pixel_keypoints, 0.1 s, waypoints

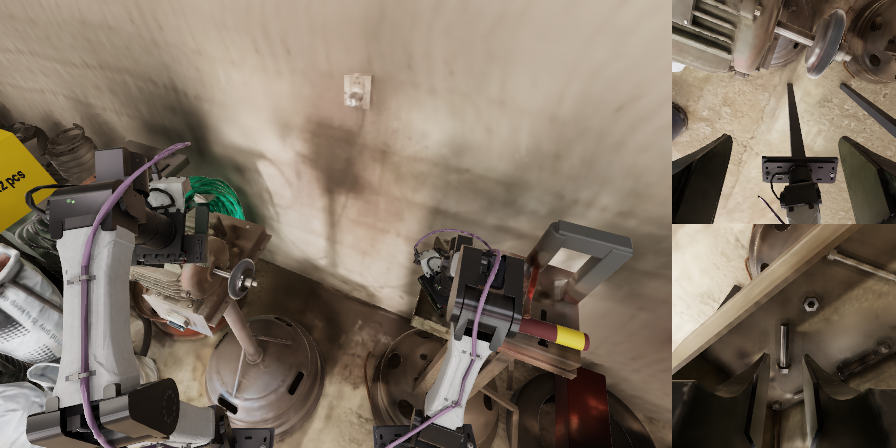R 294 231 947, -10 42 90, 88 -39 27, 26. L -292 69 628, 2 22 97, 100 -3 -1, 87. Camera 1823, -2 -65 -76

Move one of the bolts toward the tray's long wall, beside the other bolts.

R618609516595629514605620512
